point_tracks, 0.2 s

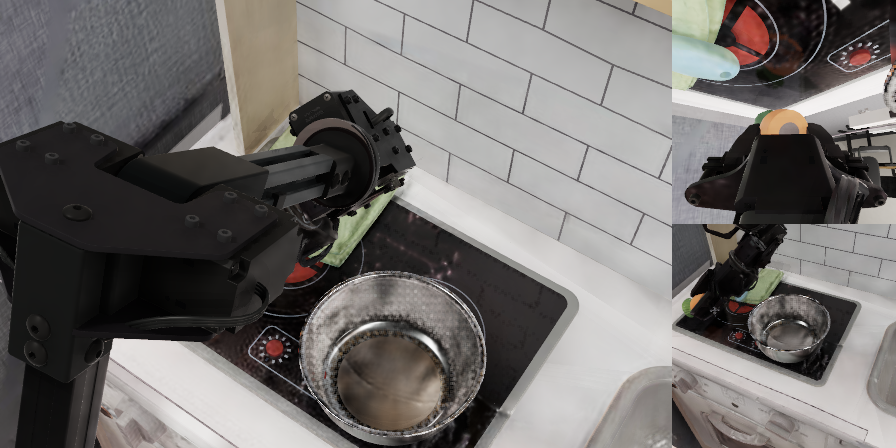R -95 26 645, -76 43 48, 8 80 -60, 35. Camera 582, 0 -59 -81
0: (329.9, 181.6, 0.587)
1: (196.7, 229.3, 0.661)
2: (195.9, 296.1, 0.628)

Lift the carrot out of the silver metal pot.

0: (331.2, 192.5, 0.594)
1: (198.9, 256.3, 0.658)
2: (198.1, 280.3, 0.646)
